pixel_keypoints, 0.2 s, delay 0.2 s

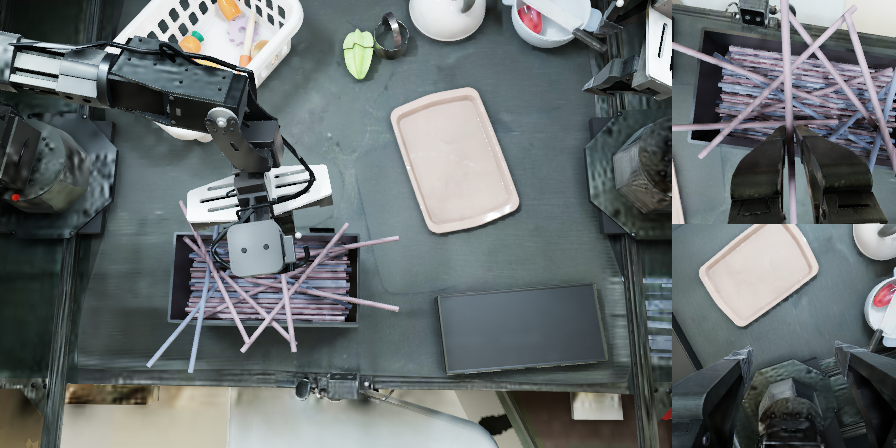R 289 -182 602, -31 10 95, 28 -94 19, 62. L -68 28 650, 11 63 77, -98 18 -1, 4. Camera 838, -3 -21 -98

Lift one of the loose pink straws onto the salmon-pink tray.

R858178500753303500767206500 L439419491455527492471520493
